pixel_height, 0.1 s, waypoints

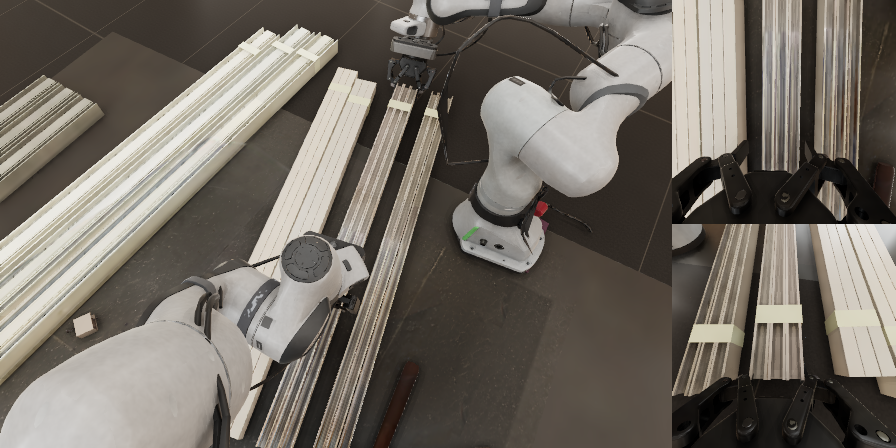R 210 863 893, -15 90 -42, -94 0 35, 64. L -25 824 246, 5 99 13, 94 0 -33, 88. Camera 886, 0 88 47, 100 0 0

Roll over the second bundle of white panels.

R404097023499498501516 L325300062500499500499
